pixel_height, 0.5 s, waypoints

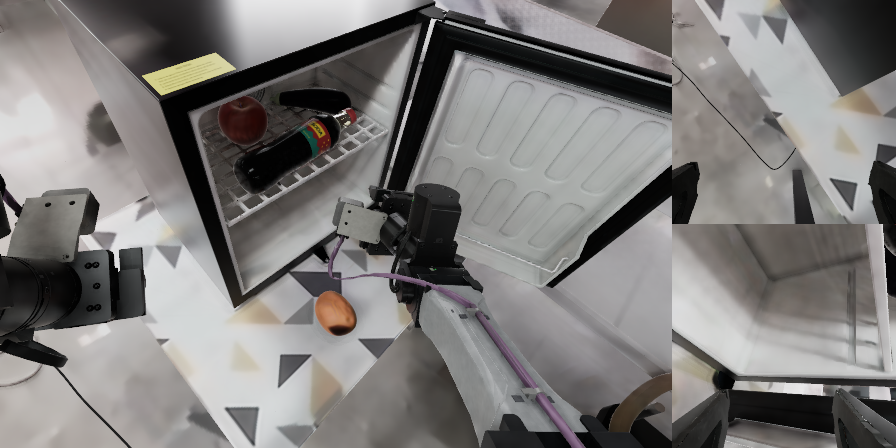R 103 471 402, -31 39 87, 17 -88 45, 53. L -241 378 178, -12 87 47, 98 2 20, 90. Camera 697, 7 80 60, 100 -8 0

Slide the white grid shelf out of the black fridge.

R378170282549466491487
